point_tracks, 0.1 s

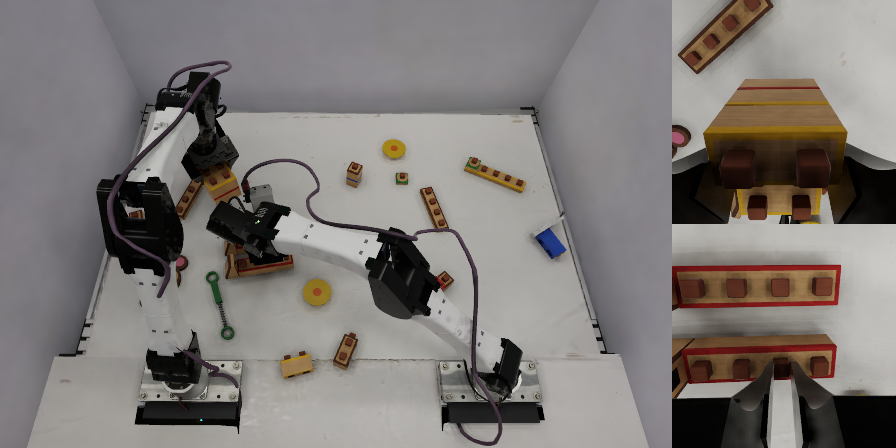R -148 73 999, -6 1 100, 98 -17 6, 14. L -282 -122 1015, -22 20 95, 82 -49 29, 63. Camera 965, 1 -49 -87
0: (265.4, 260.1, 0.879)
1: (263.2, 257.6, 0.998)
2: (278.0, 255.0, 1.000)
10: (210.5, 152.5, 0.900)
11: (229.4, 162.8, 1.027)
12: (196.6, 179.4, 1.002)

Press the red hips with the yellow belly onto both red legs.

0: (266.1, 260.1, 0.880)
1: (266.6, 257.0, 0.999)
2: (275.4, 255.5, 1.000)
10: (210.5, 152.6, 0.900)
11: (221.5, 166.8, 1.021)
12: (204.8, 175.3, 1.008)
